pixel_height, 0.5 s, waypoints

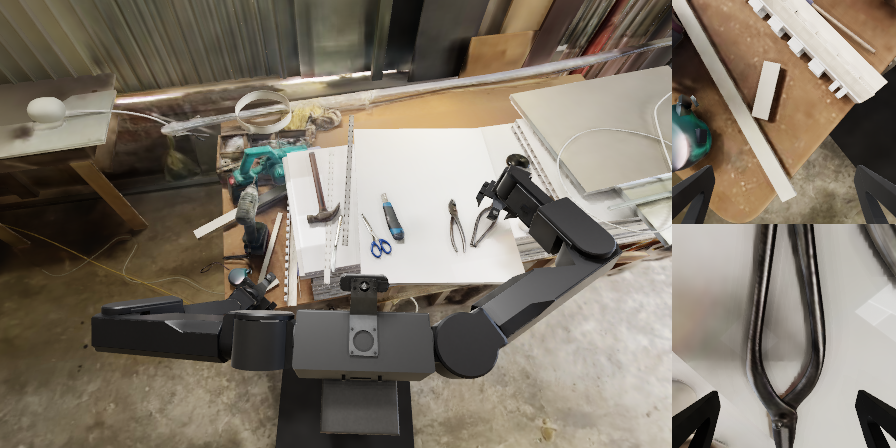R 512 987 634, 1 100 1, -83 0 55, 86. L -247 1180 409, 12 90 42, 74 20 -64, 91. Camera 1281, 0 86 51, 100 0 0

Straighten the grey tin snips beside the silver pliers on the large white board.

R490216267500500500499 L261297101500500500502
